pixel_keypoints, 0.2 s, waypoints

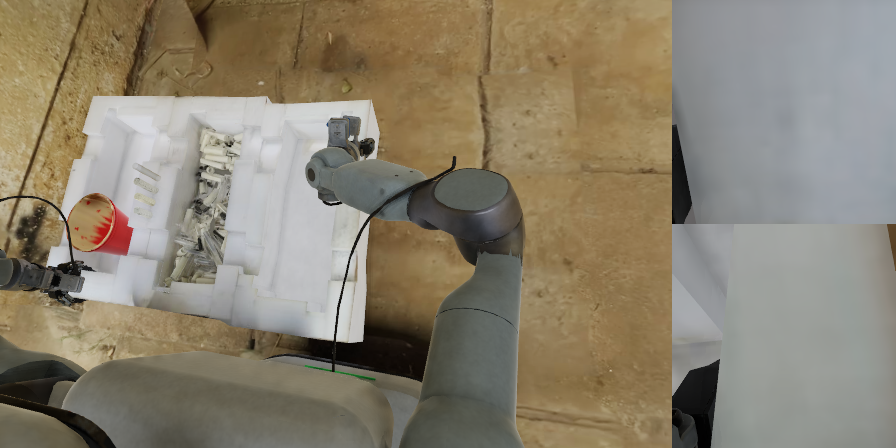R 63 -227 1062, 25 -40 88, 97 10 -23, 55. L -703 177 1137, 20 26 95, -14 96 -23, 77. Camera 1110, -21 -24 -95

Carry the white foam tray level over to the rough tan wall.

R512390500502372504544375496 L221584500251623498263561503
